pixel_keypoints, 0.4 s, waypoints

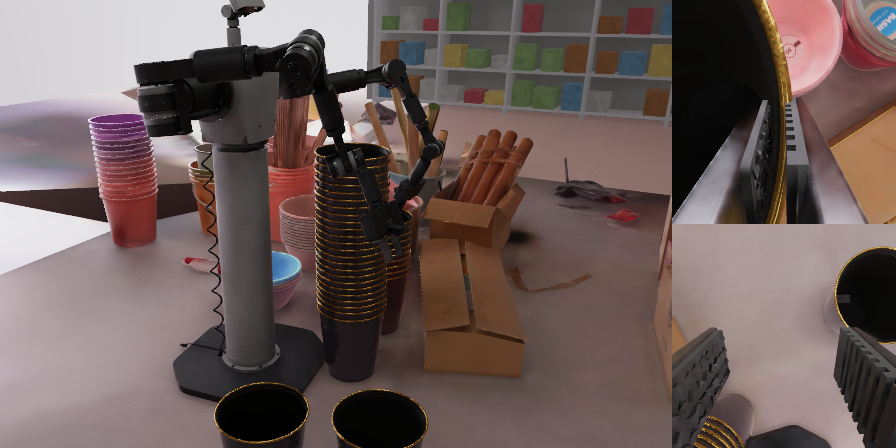R 162 85 1649, 34 94 7, -60 27 -75, 48. L 256 -64 2414, -36 74 57, 62 -27 74, 7. Camera 1252, 0 -94 -34

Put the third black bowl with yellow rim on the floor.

R543485500565539502550552498 L583402475568434476566436479
